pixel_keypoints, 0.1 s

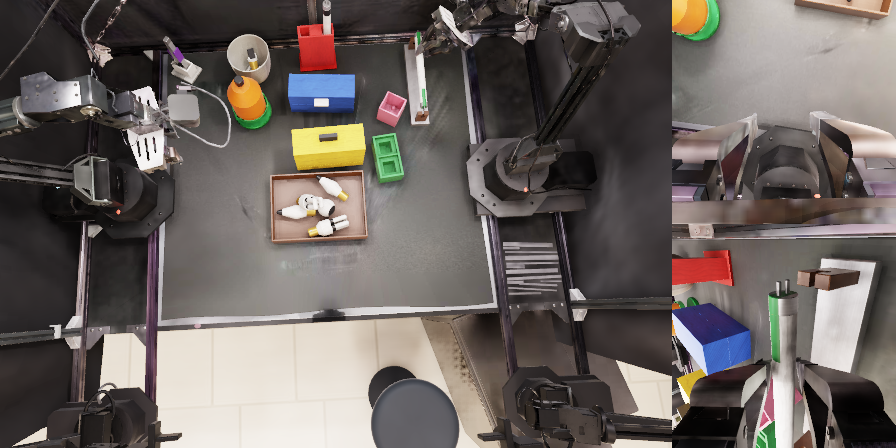R 216 -437 1041, -72 28 64, 68 8 73, 17. L -319 -151 810, 15 16 98, 21 96 -18, 42. Camera 1020, 0 -19 -98

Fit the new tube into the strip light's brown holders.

R626206505582245510586249498 L304351500343410499339364501
